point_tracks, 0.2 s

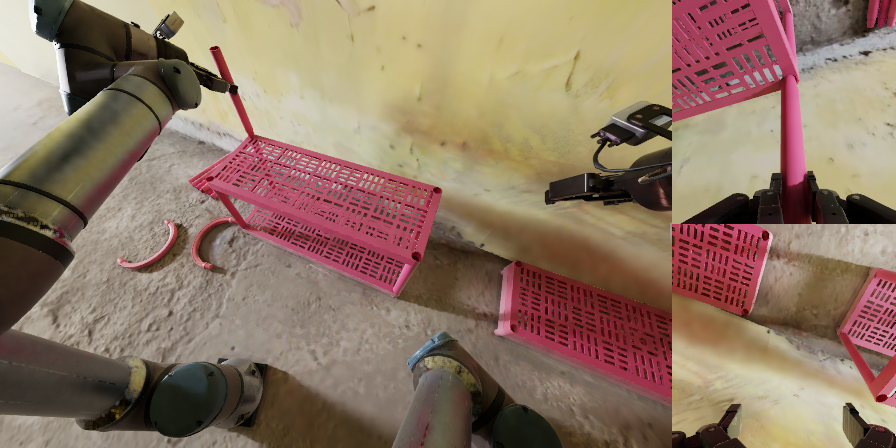R 413 -45 405, 11 7 99, -99 -5 11, 87. L -280 -362 620, 57 -10 81, -69 -60 41, 24. Camera 774, -5 -53 -84
0: (663.7, 180.5, 0.286)
1: (609.9, 199.4, 0.399)
2: (541.2, 197.0, 0.411)
10: (179.3, 66.9, 0.522)
11: (225.8, 84.1, 0.629)
12: (234.2, 90.0, 0.611)

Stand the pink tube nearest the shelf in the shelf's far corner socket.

10: (182.1, 72.1, 0.532)
11: (229.5, 89.7, 0.634)
12: (233.3, 92.5, 0.626)
